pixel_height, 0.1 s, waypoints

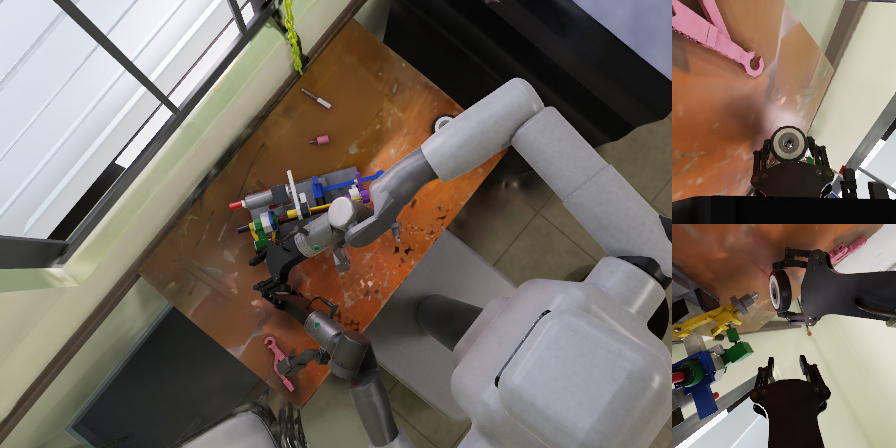R -147 1161 -26, -73 54 -42, 22 -39 -89, 48. L -117 1273 -66, -61 67 43, -69 -71 12, 67. Camera 1330, 1 100 7, 100 -1 0

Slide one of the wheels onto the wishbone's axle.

R257274170500500500501 L277290058513488491459
